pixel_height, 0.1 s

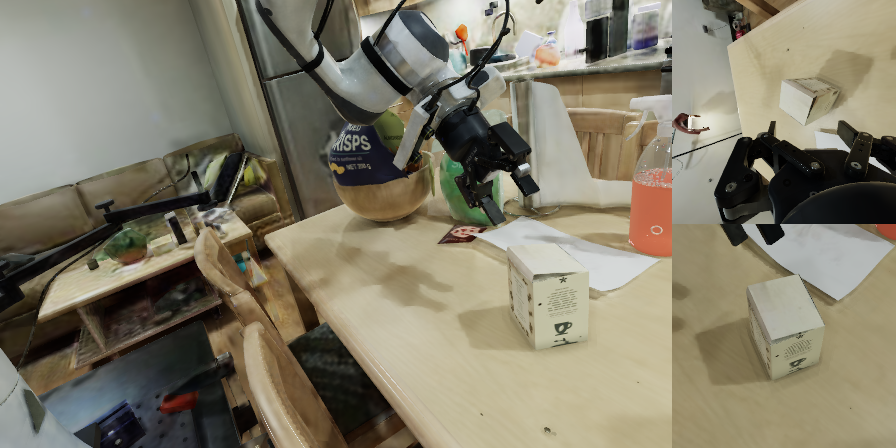R 201 256 512, 24 72 -65, -25 70 67, 88. Camera 416, -9 39 92, 97 23 0

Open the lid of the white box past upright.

R519208164498499500500
